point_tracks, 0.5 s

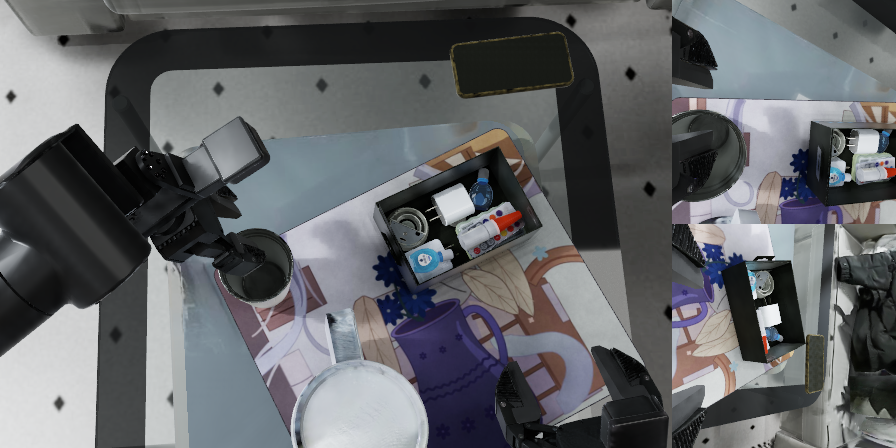R 232 135 903, -15 -63 77, 98 -17 5, 82. L -108 7 963, 37 12 92, 46 84 -29, 39. Camera 1065, 0 -24 -97
0: (593.7, 441.0, 0.811)
1: (504.7, 358.0, 0.900)
2: (596.7, 340.8, 0.905)
10: (187.0, 216.7, 0.853)
11: (253.6, 251.7, 0.955)
12: (231.9, 208.9, 0.972)

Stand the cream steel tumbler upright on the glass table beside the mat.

10: (191.4, 222.7, 0.870)
11: (256.3, 256.5, 0.972)
12: (235.3, 215.1, 0.989)
